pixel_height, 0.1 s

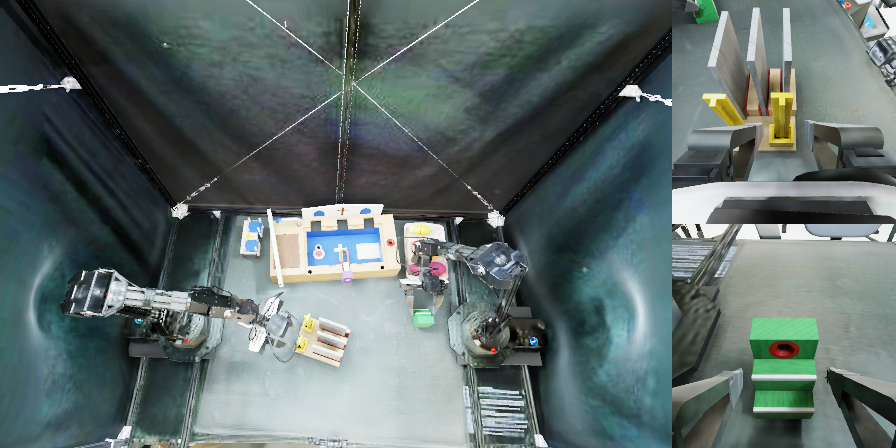R 316 1200 256, 2 50 -87, -100 0 -2, 64. L -104 1103 162, 67 71 -23, -32 -1 -95, 38. Camera 1249, 2 90 43, 100 -3 0

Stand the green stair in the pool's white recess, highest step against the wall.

R422312037500500500501 L290336146500500500500
